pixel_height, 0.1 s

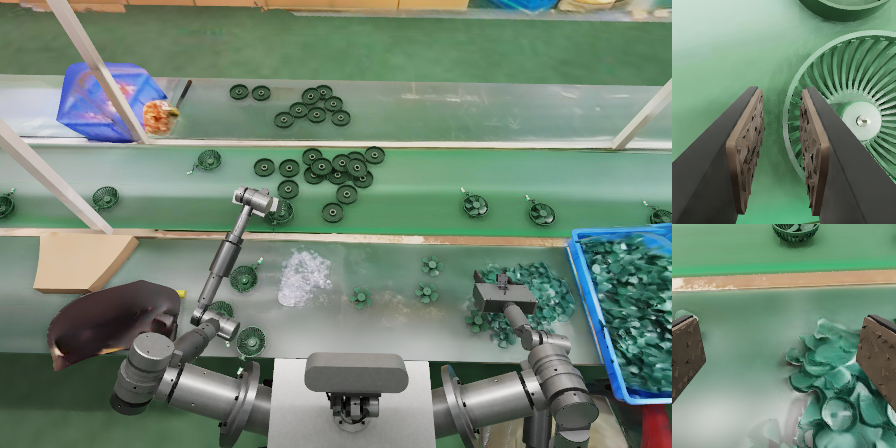R 483 1188 457, 2 61 79, 100 2 -4, 78. L -238 1275 755, 10 91 40, 97 0 -23, 17. Camera 1315, 1 88 47, 100 -1 0

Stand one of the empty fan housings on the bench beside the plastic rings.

R490276127500500500500 L268207038500500500499
